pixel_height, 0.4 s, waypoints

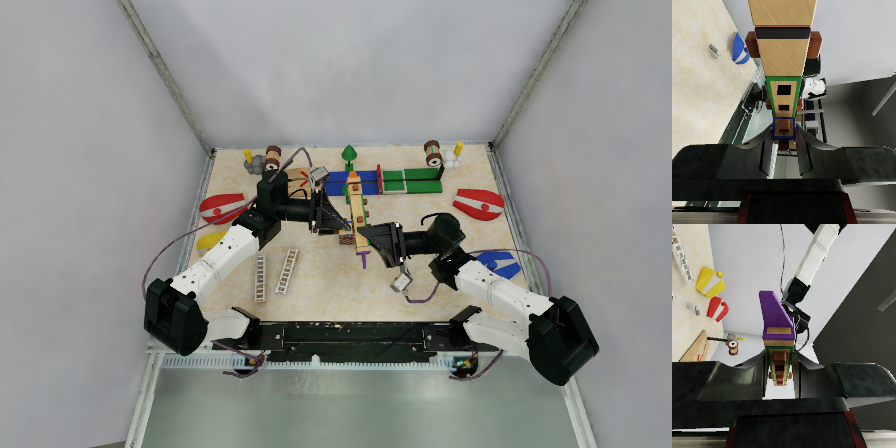R 36 666 346, -99 -7 -12, 10 -96 -28, 31. L -1 659 358, 99 12 -5, 10 -96 -27, 31. Camera 972, -3 87 49, 100 4 0

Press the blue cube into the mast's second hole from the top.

R360238306500494499469 L353228309500497501469
